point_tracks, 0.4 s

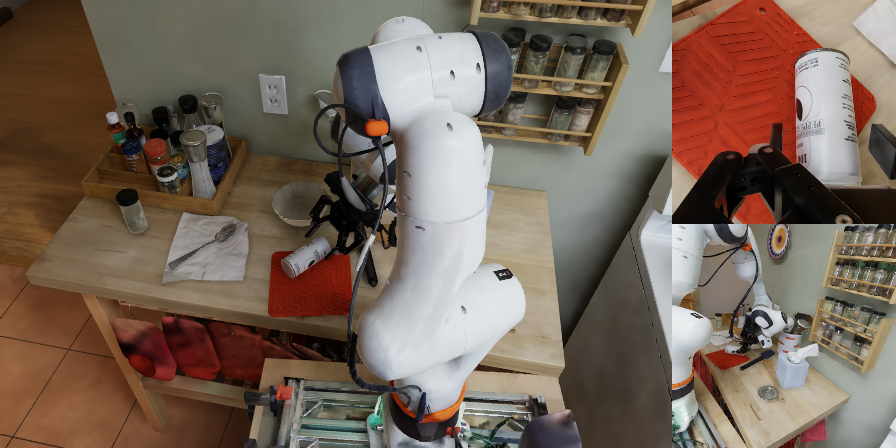R -40 51 1223, -63 70 32, -64 -71 30, 66. Camera 964, 0 -70 -71
0: (352.5, 208.7, 1.185)
1: (330.6, 260.1, 1.211)
2: (306.8, 232.9, 1.236)

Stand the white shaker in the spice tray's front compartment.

0: (349.4, 213.3, 1.211)
1: (327.9, 263.0, 1.240)
2: (304.9, 236.4, 1.264)
